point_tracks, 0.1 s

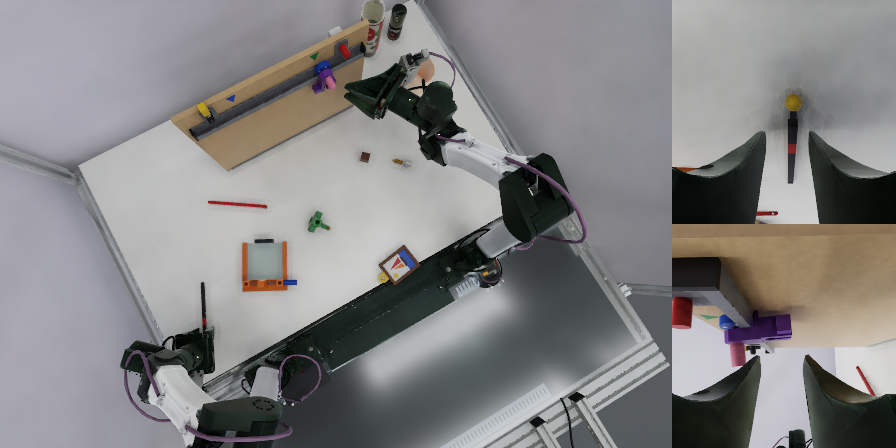R 36 -302 763, -85 -53 5, -2 13 99, 35. L -351 294 909, 0 14 99, -99 10 -2, 36. Camera 958, 1 -12 -99
0: (397.9, 117.3, 0.757)
1: (353.1, 83.3, 0.736)
2: (351.4, 95.9, 0.791)
10: (185.4, 343.0, 0.790)
11: (194.6, 334.8, 0.909)
12: (215.4, 332.5, 0.910)

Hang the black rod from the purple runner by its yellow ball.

0: (397.8, 117.4, 0.757)
1: (353.1, 83.3, 0.736)
2: (351.4, 95.9, 0.791)
10: (185.6, 341.1, 0.796)
11: (194.3, 332.8, 0.914)
12: (214.9, 330.7, 0.915)
